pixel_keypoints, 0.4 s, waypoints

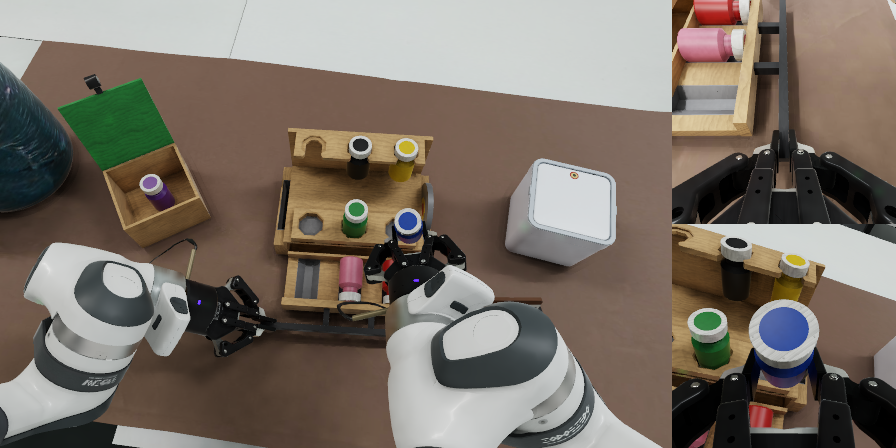R 112 13 657, 5 -59 81, 98 -14 -17, 42. L -117 172 733, 73 34 59, -7 90 -43, 11. Camera 777, 1 -42 -91

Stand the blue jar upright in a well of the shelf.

R574571588561493564574495579 L368627500431659503432641497
